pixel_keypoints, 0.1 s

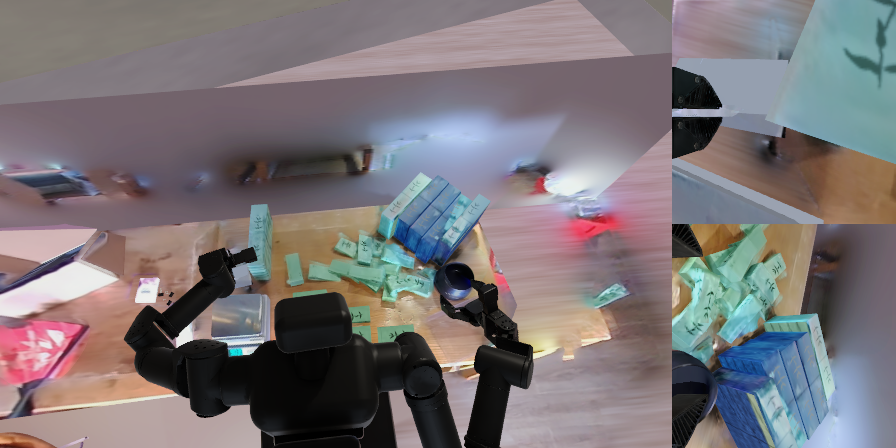R 374 196 1270, -35 -40 85, 90 -38 19, 108. L -395 211 1515, -3 40 92, 39 85 -36, 9. Camera 1503, -1 -46 -89

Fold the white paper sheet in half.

L389570501397588502396582500
